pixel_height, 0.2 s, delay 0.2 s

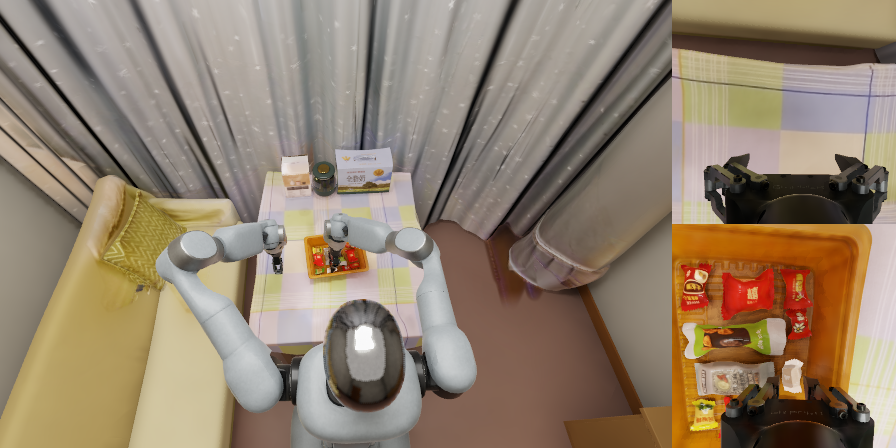R -35 1396 642, -13 98 -15, 17 -13 -98, 28. L -244 1298 628, -2 99 13, -9 -14 99, 102. Camera 1415, -1 85 53, 100 1 0

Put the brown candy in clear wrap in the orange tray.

R332265057500500500500 L281262117500500500499
